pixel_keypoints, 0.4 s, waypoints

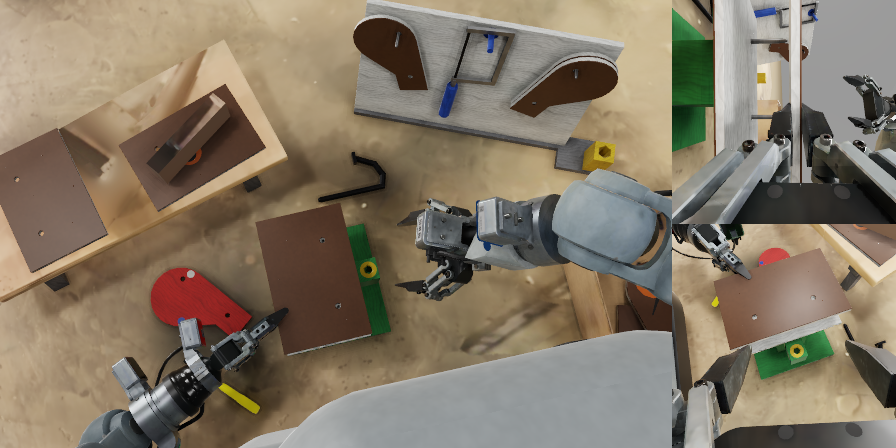R 85 41 925, -62 14 78, 6 -97 23, 80. L -78 130 1015, 78 -61 14, 0 -23 -97, 8. Camera 1191, 0 -23 -97

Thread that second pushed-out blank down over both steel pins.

R633529500562600500565494499 L382712511447633515448635507
